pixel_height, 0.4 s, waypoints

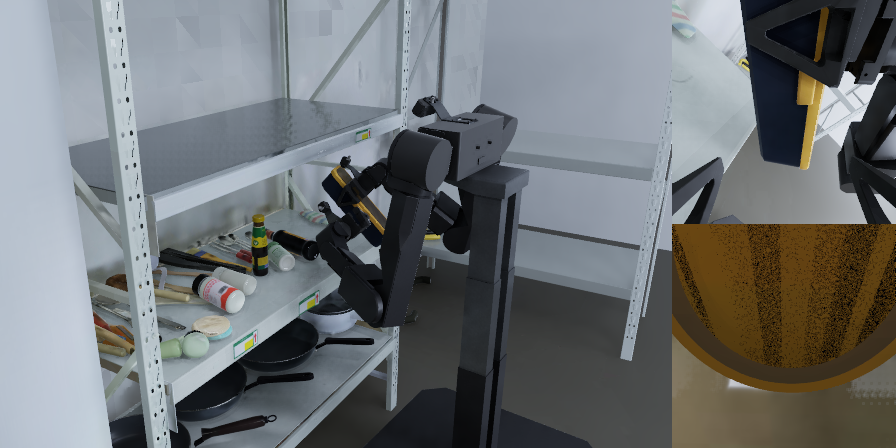R 24 622 1923, -70 67 26, 34 -1 94, 66. L 57 666 1803, 43 14 89, 68 -70 -22, 99. Camera 787, 0 34 94, 100 0 0

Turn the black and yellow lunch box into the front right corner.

R346202162499498500483 L358227117500500499500
